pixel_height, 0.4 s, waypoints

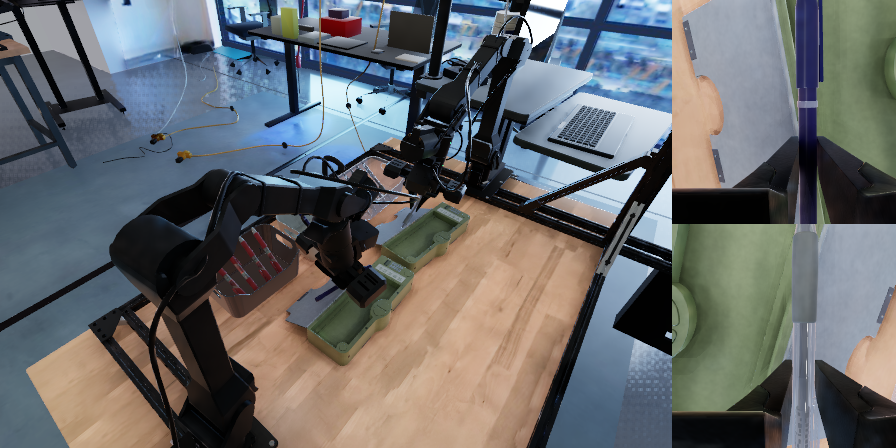R 194 534 713, -17 98 -7, -86 -11 50, 10. L 12 537 470, 11 97 20, 65 8 -75, 8. Camera 629, 0 64 77, 100 0 0

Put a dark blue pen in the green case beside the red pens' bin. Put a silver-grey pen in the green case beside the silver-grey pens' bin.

R418211091487525498490 L344287089497481490492
